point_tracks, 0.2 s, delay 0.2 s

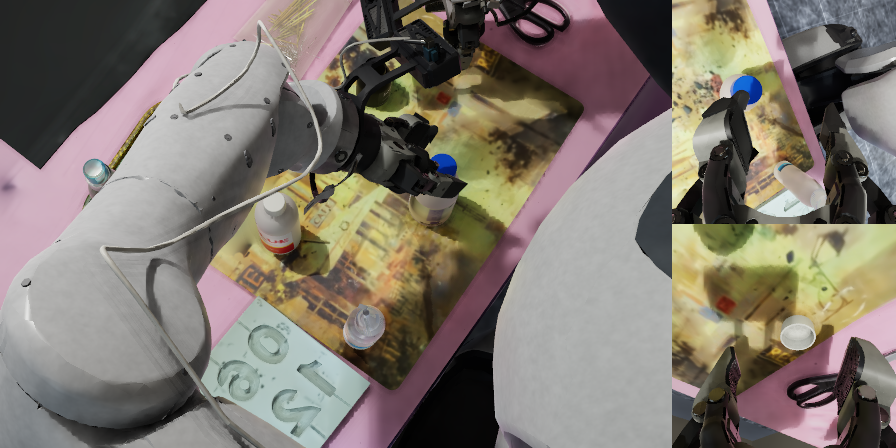R 149 -238 1069, -1 33 94, -16 -93 32, 81. L 103 -56 852, 71 15 69, 48 62 -63, 54. Camera 988, 0 -32 -95
0: (467.1, -18.4, 0.956)
1: (460.7, 72.7, 1.053)
2: (444.2, 4.7, 1.086)
10: (354.9, 143.3, 0.769)
11: (457.3, 190.0, 0.829)
12: (417.4, 148.5, 0.875)

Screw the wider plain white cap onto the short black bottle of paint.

0: (467.6, -22.9, 0.955)
1: (461.8, 68.2, 1.053)
2: (445.4, -0.9, 1.085)
10: (353.7, 141.7, 0.768)
11: (456.6, 187.4, 0.828)
12: (415.4, 146.0, 0.875)
